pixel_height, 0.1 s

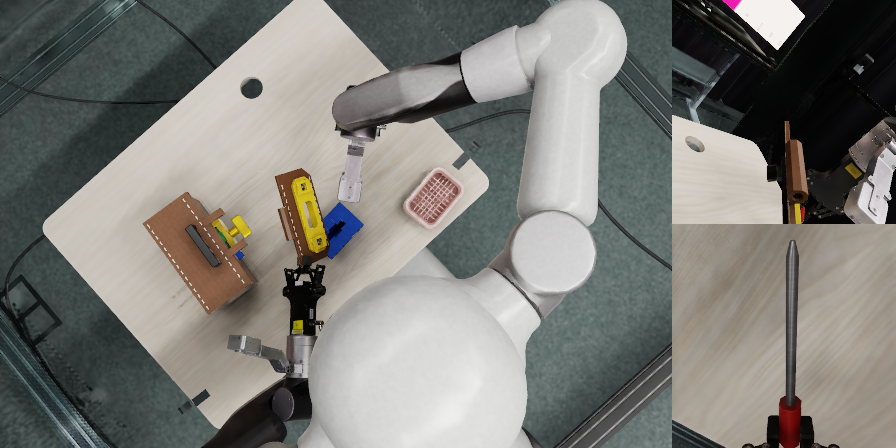R 43 1311 271, 0 100 9, -99 -1 14, 14. L -59 1217 6, 2 14 99, 73 -68 8, 5. Camera 1421, 0 100 6, 100 0 0

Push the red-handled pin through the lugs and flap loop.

R339131119499491507486 L298254188499491492495
